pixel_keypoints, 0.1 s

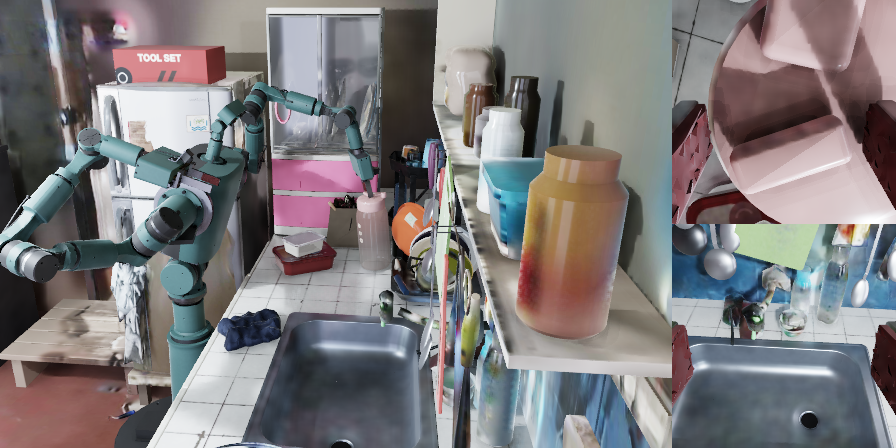R -278 -89 1328, 94 35 3, -8 30 -95, 53. L 110 -110 2054, 25 89 37, 19 33 -92, 46. Camera 972, 0 -94 -34

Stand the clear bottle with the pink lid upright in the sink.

R340413525394436526388443531 L524403500534457498530447502
